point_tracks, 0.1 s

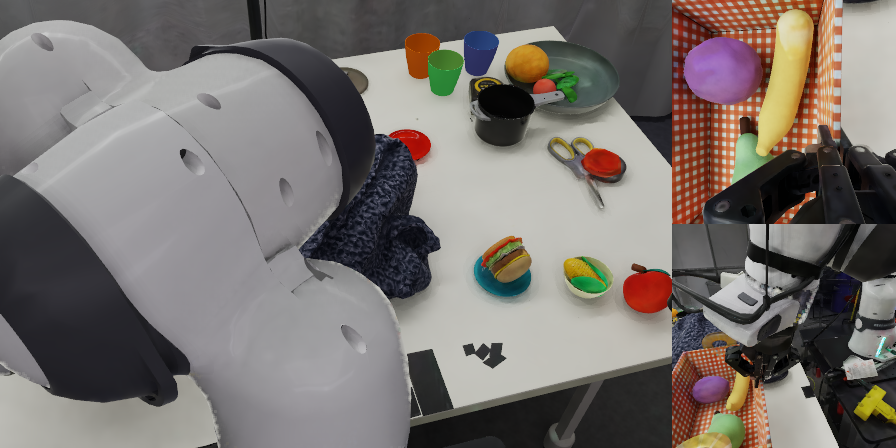R -330 120 932, 19 43 88, 29 84 -47, 6. Camera 965, 0 -66 -75
0: (40.7, 281.3, 0.826)
1: (89.7, 304.7, 0.938)
2: (92.0, 321.8, 0.926)

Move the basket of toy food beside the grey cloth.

0: (35.0, 312.8, 0.816)
1: (85.0, 333.4, 0.927)
2: (86.6, 347.5, 0.918)
